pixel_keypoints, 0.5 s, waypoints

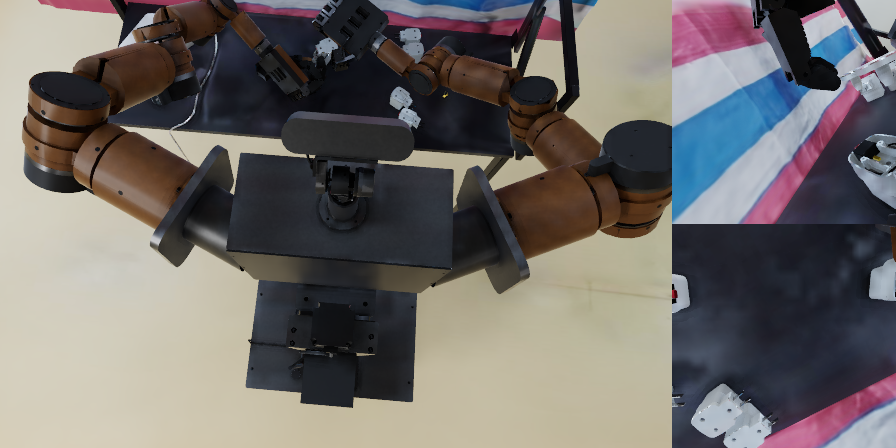R -6 -507 1342, -6 6 100, 22 97 -5, 38, tips -95 -74 149, -104 -124 151, -70 -129 147, -37 -90 43, -19 -109 36. L -54 -462 1407, 62 -63 46, 78 59 -23, 14, tips -98 82 141, -89 104 140, -55 106 135, -36 90 43, -19 110 34. Camera 1281, 1 -27 -96

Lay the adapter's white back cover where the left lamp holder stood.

R508186500498216498499239492t501500500i500500501m500500500r500500500l500500500 L452295496487272494471257499t500494506i490516512m481531514r500500500l500500500
